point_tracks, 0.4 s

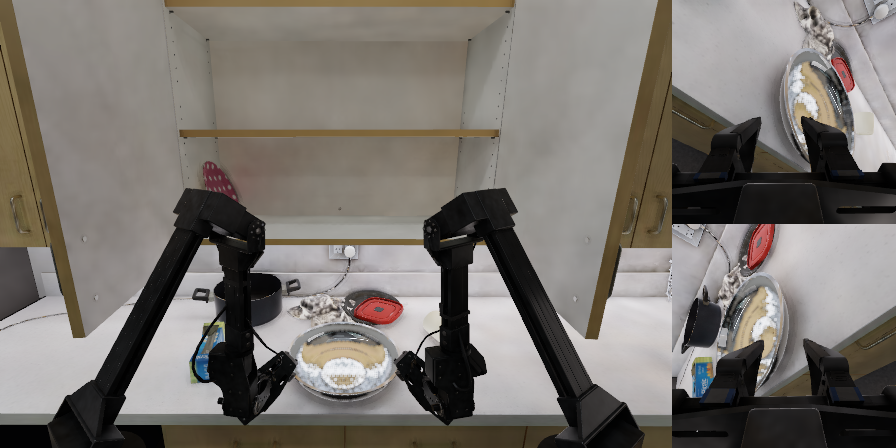R 166 350 744, -11 24 96, 66 75 -11, 47. L -126 354 744, 12 26 96, 66 -74 12, 49. Camera 627, 0 -97 -25
0: (429.7, 391.7, 0.629)
1: (399.2, 366.6, 0.748)
2: (419.4, 390.4, 0.740)
10: (262.6, 392.6, 0.629)
11: (290.5, 368.1, 0.748)
12: (269.8, 392.3, 0.740)

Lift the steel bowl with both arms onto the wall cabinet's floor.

0: (427.8, 390.8, 0.630)
1: (397.7, 364.5, 0.750)
2: (417.4, 388.9, 0.743)
10: (264.3, 392.9, 0.629)
11: (291.9, 367.0, 0.748)
12: (271.6, 391.9, 0.741)
